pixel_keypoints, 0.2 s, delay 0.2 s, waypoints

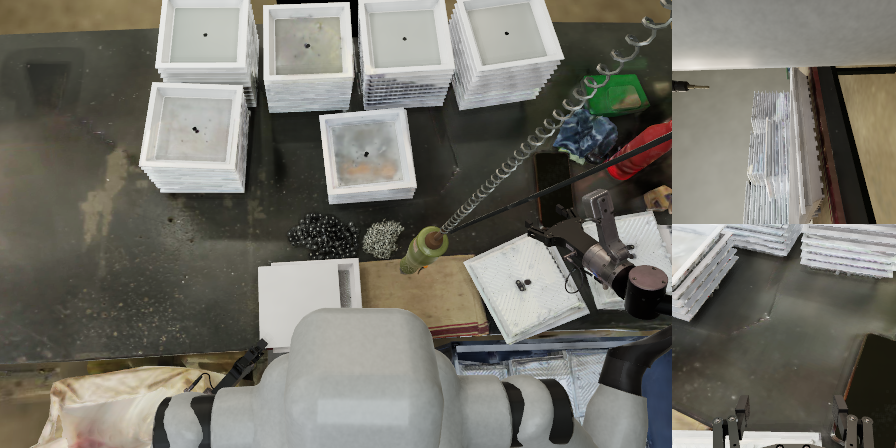R 441 -12 1099, -36 -52 77, 90 -40 15, 71. L -161 265 1132, 66 -72 21, 0 28 96, 24. Camera 1207, 0 -30 -96

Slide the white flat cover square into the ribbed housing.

L375747497417683496414681501
